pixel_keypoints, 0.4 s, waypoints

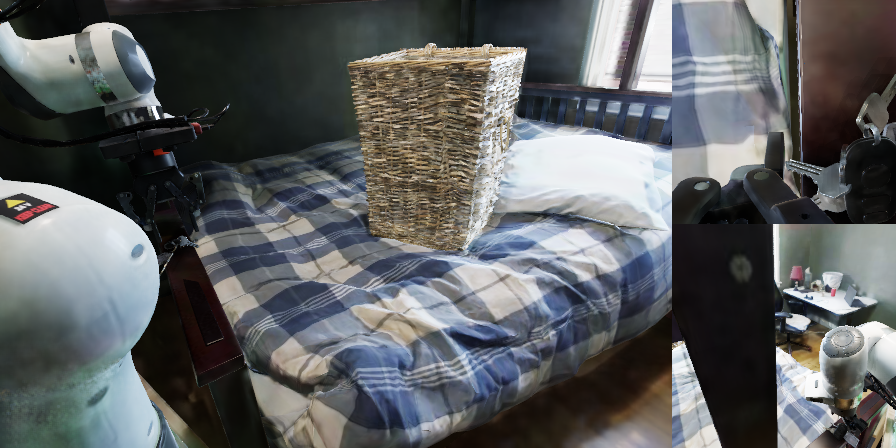R -289 17 676, 25 94 21, -88 32 -36, 62. Camera 552, -9 -89 -45

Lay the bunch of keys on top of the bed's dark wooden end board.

R306359446353454448304473445
